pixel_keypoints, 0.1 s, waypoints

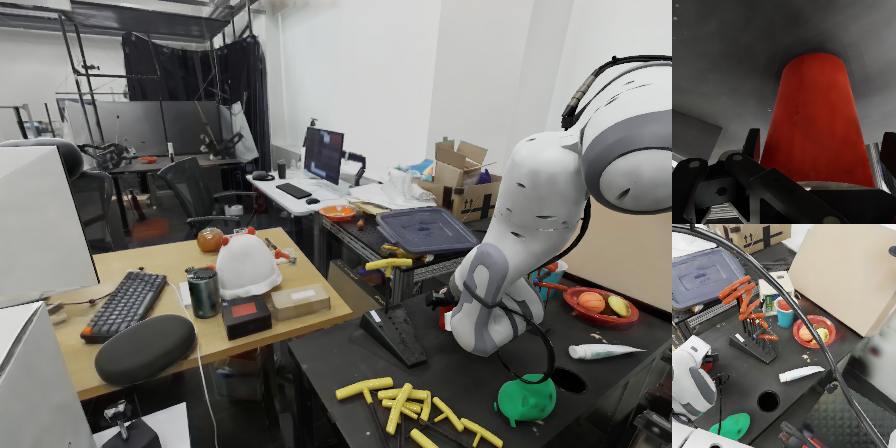R 320 238 924, 4 51 86, -100 -4 7, 87. Camera 611, 1 -93 -36

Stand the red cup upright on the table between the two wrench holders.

R630596447637627445597623446
